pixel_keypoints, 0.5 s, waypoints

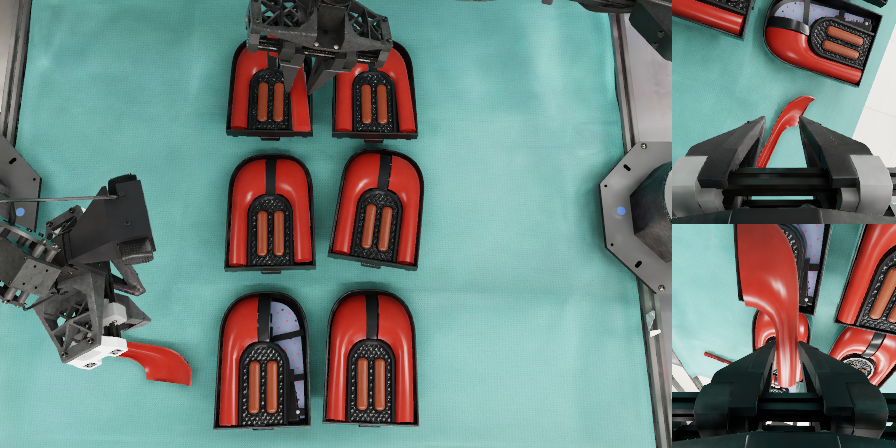R -42 -166 696, -29 44 85, 95 4 31, 19. L -211 85 636, 39 34 86, 32 82 -48, 31. Camera 791, 1 -23 -97

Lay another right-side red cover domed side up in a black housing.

R461170600456281600472281584 L231737576279744607284654571
